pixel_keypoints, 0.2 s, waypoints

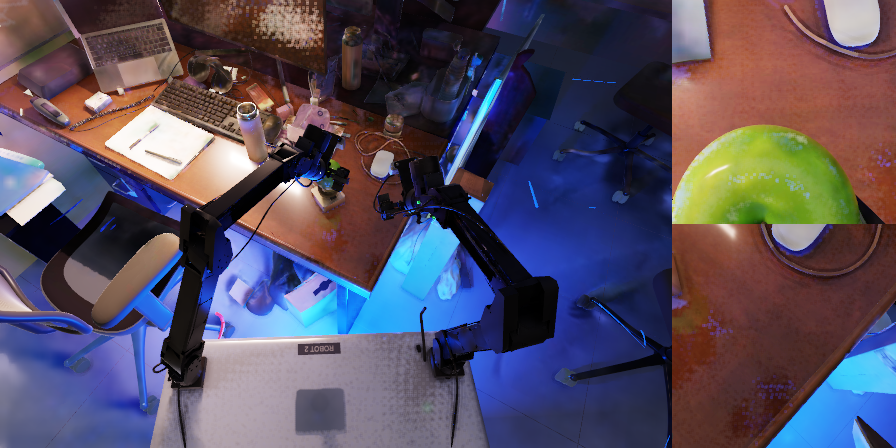R 170 -59 923, -16 -7 99, 96 -24 14, 87. L -23 -139 995, 30 -2 95, 87 42 -26, 79. Camera 886, 0 -54 -84

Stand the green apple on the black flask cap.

R584466500 L476419508505435508479419504
